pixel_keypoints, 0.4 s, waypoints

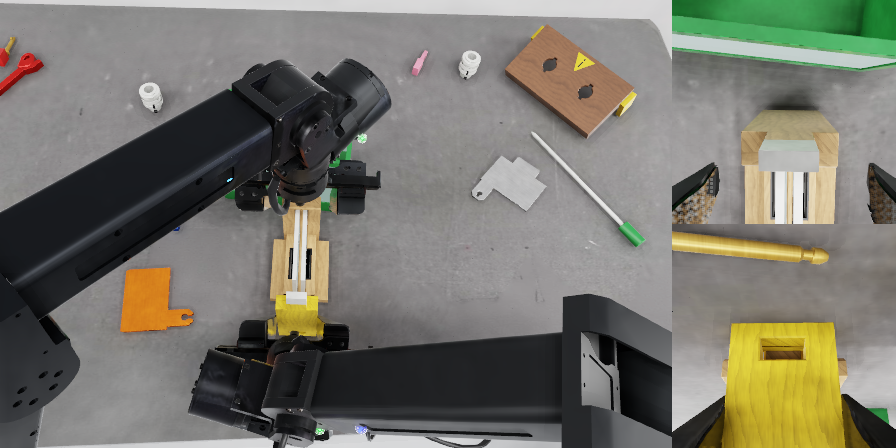R -47 119 679, -3 -28 96, -100 -4 -4, 48. L -41 -27 666, -4 22 97, 100 3 4, 67. Camera 704, 5 -46 -89

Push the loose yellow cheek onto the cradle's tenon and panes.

R457724500471645498452644501 L465432562499477551434474552
